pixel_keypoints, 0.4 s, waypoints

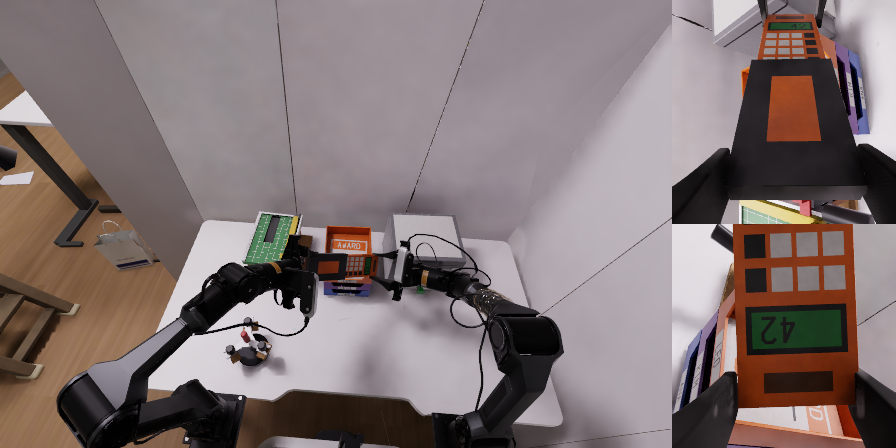R 114 117 905, -86 -14 49, 13 -99 -7, 60. L -58 105 767, 54 -1 84, -10 99 7, 67. Camera 972, 2 -62 -79

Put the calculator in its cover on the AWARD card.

R582576500539572498541552501 L445577508477580506479551510
